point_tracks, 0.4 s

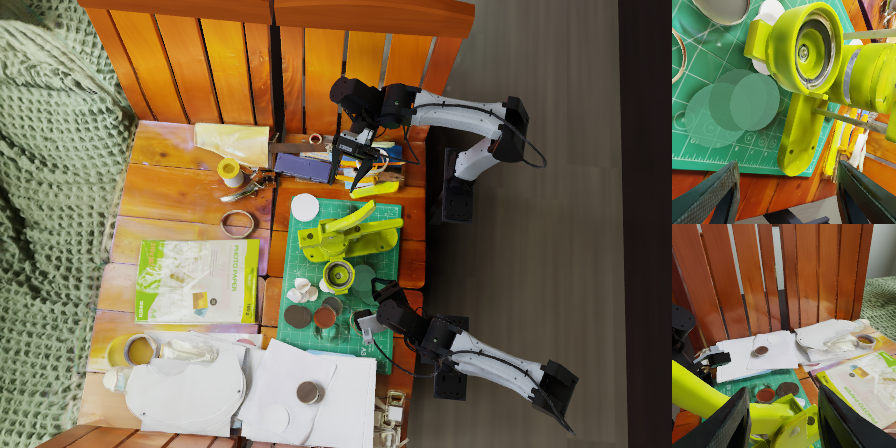R 15 -87 1232, -36 93 -6, -93 -35 8, 43. L 107 165 1415, -40 -40 83, -36 -76 -54, 60. Camera 1531, 0 -22 -98
0: (363.1, 131.0, 1.239)
1: (357.0, 188.2, 1.230)
2: (329.3, 177.8, 1.235)
10: (404.0, 317.5, 1.316)
11: (374.4, 279.8, 1.393)
12: (384.8, 302.6, 1.437)

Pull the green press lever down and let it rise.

0: (363.2, 131.0, 1.239)
1: (357.2, 188.2, 1.230)
2: (329.2, 177.8, 1.235)
10: (403.9, 316.8, 1.315)
11: (375.0, 277.9, 1.390)
12: (385.0, 300.5, 1.435)
